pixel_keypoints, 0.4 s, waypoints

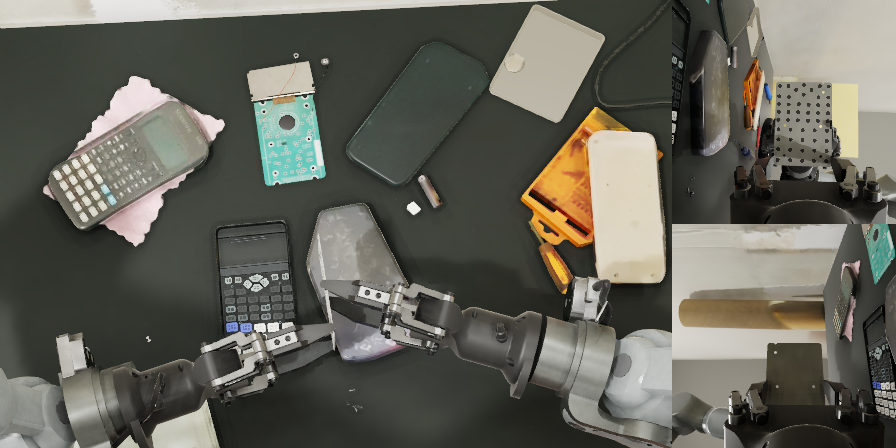R -4 65 980, -96 -26 8, 0 30 96, 65. L -10 105 968, 95 -31 10, -1 -33 -94, 67. Camera 1092, 0 -29 -96

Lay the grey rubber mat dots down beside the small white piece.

R644659497517597505519622498 L342747498465664492469700503
